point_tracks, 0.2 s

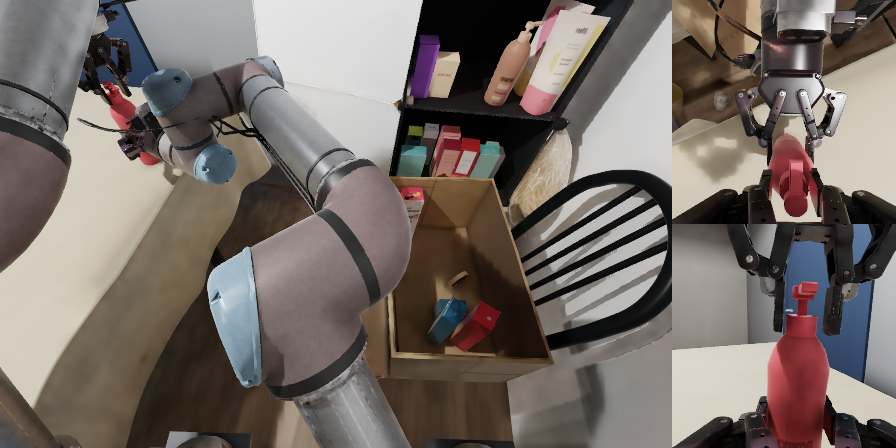R -462 -220 727, -79 -36 49, 58 -68 45, 49. L -462 -271 661, -2 59 81, -59 65 -49, 37. Camera 559, -2 -57 -82
0: (163.1, 141.0, 0.669)
1: (122.4, 137.0, 0.712)
2: (148.4, 120.8, 0.742)
10: (78.6, 32.4, 0.564)
11: (102.3, 100.6, 0.647)
12: (127.5, 88.5, 0.675)

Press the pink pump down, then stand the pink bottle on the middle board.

0: (163.0, 141.0, 0.668)
1: (129.7, 132.4, 0.720)
2: (141.2, 125.3, 0.734)
10: (78.1, 31.3, 0.562)
11: (101.4, 99.7, 0.645)
12: (126.7, 87.9, 0.673)
